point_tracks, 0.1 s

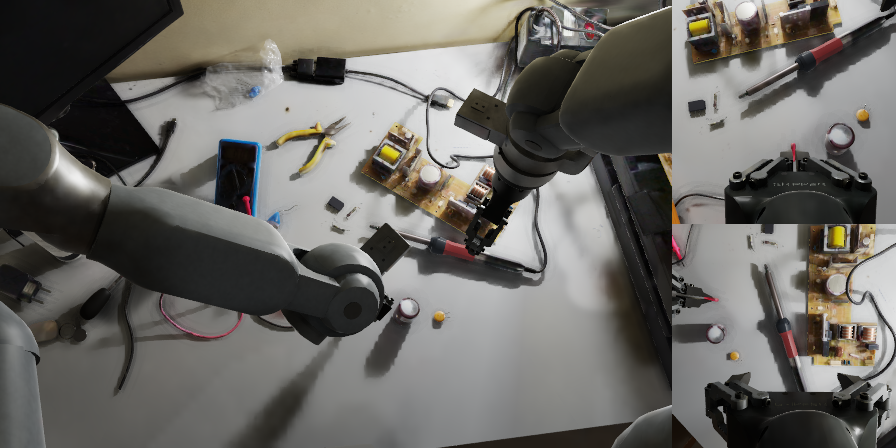R 211 2 924, -2 40 92, 55 -76 34, 101. L 52 97 985, 18 9 98, 70 69 -20, 5. Camera 999, 0 -34 -94
0: (510.0, 186.2, 0.814)
1: (466.6, 259.3, 0.904)
2: (507.6, 192.5, 0.945)
10: (359.3, 289.5, 0.867)
11: (377.3, 295.3, 0.982)
12: (365.5, 283.5, 0.987)

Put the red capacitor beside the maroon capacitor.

0: (510.0, 186.2, 0.814)
1: (466.6, 259.4, 0.904)
2: (507.7, 192.4, 0.945)
10: (363.2, 290.0, 0.876)
11: (379.2, 293.7, 0.992)
12: (369.5, 284.3, 0.995)
